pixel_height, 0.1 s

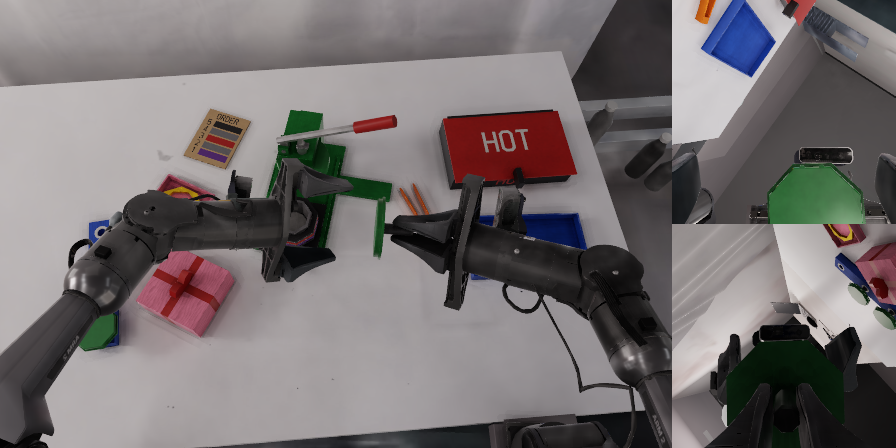R 79 571 258, -90 24 37, -6 77 -64, 12. L -9 597 283, 88 41 23, 21 -78 59, 92. Camera 860, 0 91 42, 100 0 0

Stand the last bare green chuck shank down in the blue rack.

R405230290500500500488 L346225287493498483501
